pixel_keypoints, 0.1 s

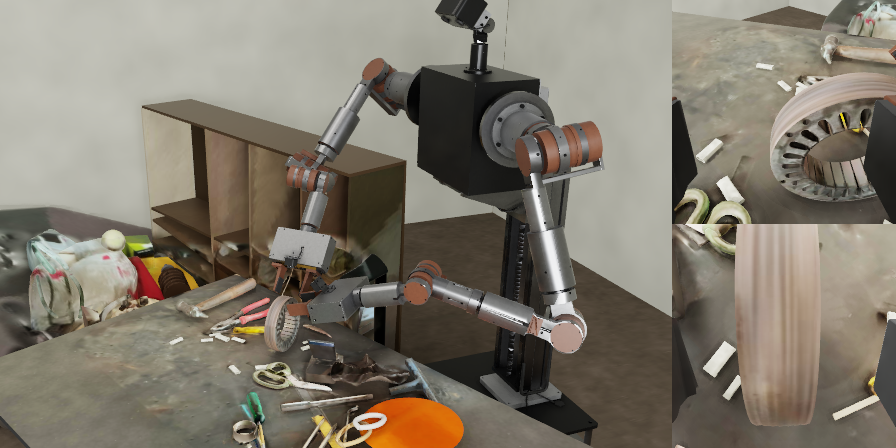R -110 157 1803, -27 92 -28, -91 -15 40, 60. L -79 178 1677, -86 14 48, 42 -31 85, 55. Camera 898, 0 -94 -34

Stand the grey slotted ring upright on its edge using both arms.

R473506503474579503442570504 L511611500471610498458628502
